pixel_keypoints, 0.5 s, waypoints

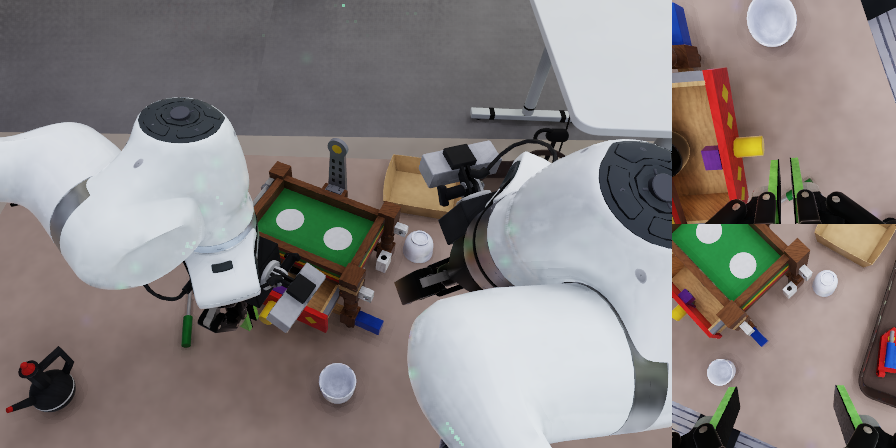R 130 67 614, -14 27 95, 94 -27 22, 88. L -123 126 700, 1 63 78, -45 70 -56, 13. Camera 743, 0 -63 -78

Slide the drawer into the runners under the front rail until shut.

R650555502569604503645565501 L410585533415670529429637531
